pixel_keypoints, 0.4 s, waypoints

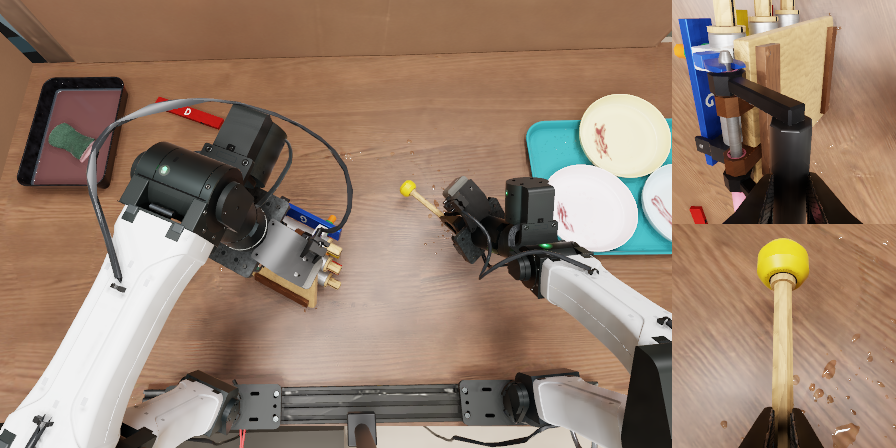R 207 -9 762, -44 -24 87, 70 -69 17, 9. L -100 26 575, 9 23 97, -47 87 -17, 16. Camera 795, -3 -32 -95

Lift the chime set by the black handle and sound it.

R678519476635497496644491492 L402498500426537502432519498
